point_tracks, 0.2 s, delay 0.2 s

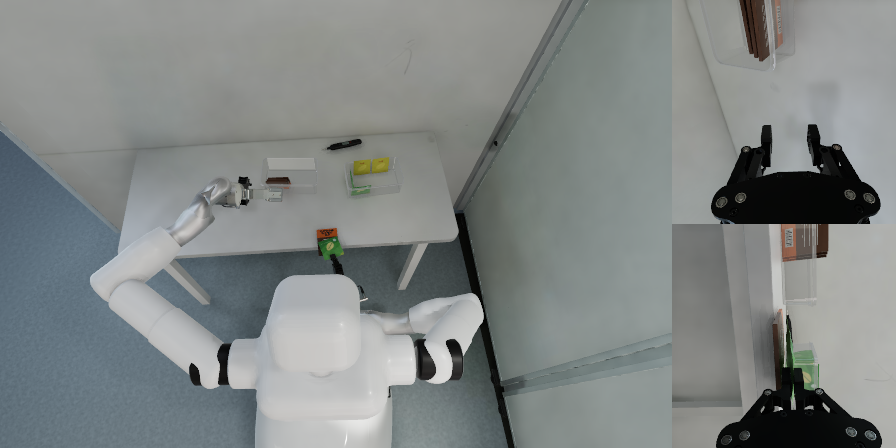R -10 114 1332, -31 -83 46, -1 -48 -88, 2. L -287 -109 1276, 4 -11 99, -5 99 12, 31. Camera 1251, 0 -46 -89
0: (344.5, 289.7, 1.277)
1: (333.2, 258.9, 1.342)
2: (333.1, 256.3, 1.323)
10: (237.0, 191.8, 1.157)
11: (247.6, 198.5, 1.279)
12: (248.1, 182.7, 1.273)

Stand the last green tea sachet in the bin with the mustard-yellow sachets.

0: (350.7, 273.0, 1.221)
1: (339.0, 246.5, 1.306)
2: (338.6, 242.8, 1.291)
10: (237.0, 191.8, 1.157)
11: (247.7, 198.5, 1.279)
12: (248.1, 182.8, 1.273)
